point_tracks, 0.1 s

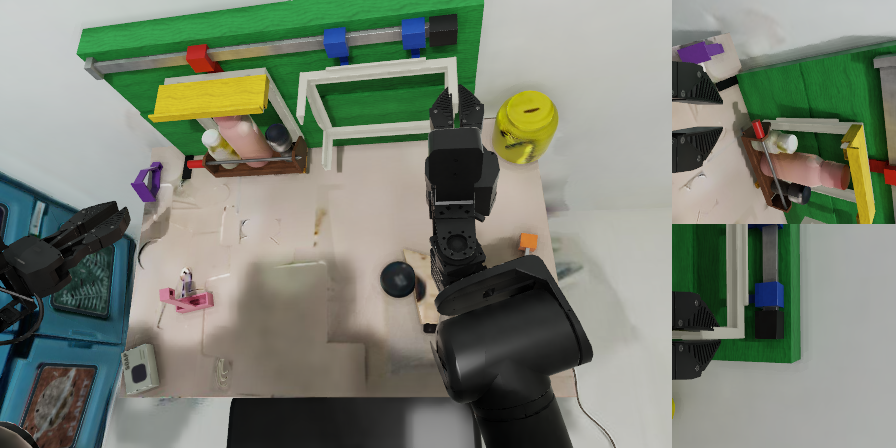R 159 -166 620, 10 -82 56, 98 -3 -21, 8. L -372 -17 788, 49 -55 67, 87 38 -33, 23. Camera 829, -21 -32 -93
0: (459.7, 167.3, 0.552)
1: (444.3, 100.3, 0.622)
2: (466.1, 98.6, 0.617)
10: (52.7, 256.0, 0.707)
11: (125.7, 218.6, 0.781)
12: (107.8, 209.3, 0.795)

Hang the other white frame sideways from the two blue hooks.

0: (460.1, 165.3, 0.553)
1: (447.7, 98.3, 0.623)
2: (463.1, 97.0, 0.618)
10: (53.1, 257.0, 0.709)
11: (126.1, 219.7, 0.783)
12: (107.8, 210.4, 0.797)
